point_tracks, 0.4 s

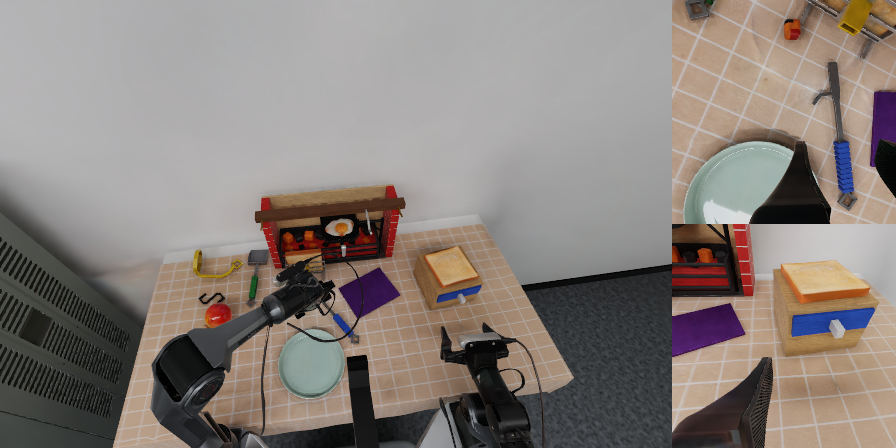R 322 268 805, -1 -48 88, 99 -10 -4, 97. L -70 212 878, -3 34 94, 84 -49 21, 52. Camera 939, -3 -65 -76
0: (485.2, 374.1, 0.699)
1: (441.5, 333.6, 0.807)
2: (488.8, 329.4, 0.802)
10: (308.1, 296.0, 0.765)
11: (321.6, 294.7, 0.886)
12: (298.7, 309.2, 0.870)

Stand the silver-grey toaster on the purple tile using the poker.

10: (348.6, 307.3, 0.819)
11: (349.2, 306.1, 0.941)
12: (329.5, 321.1, 0.915)
